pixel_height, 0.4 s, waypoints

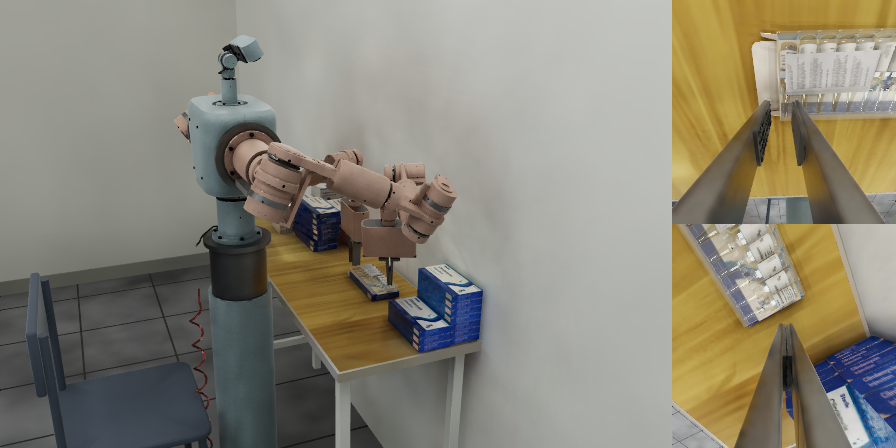R 154 794 1710, 5 99 14, 99 -3 -12, 0. L 58 810 1893, 1 100 1, 32 0 -95, 19. Camera 871, 0 34 94, 100 0 0

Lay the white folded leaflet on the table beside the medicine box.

R390279079499495500500 L355258068499500500501
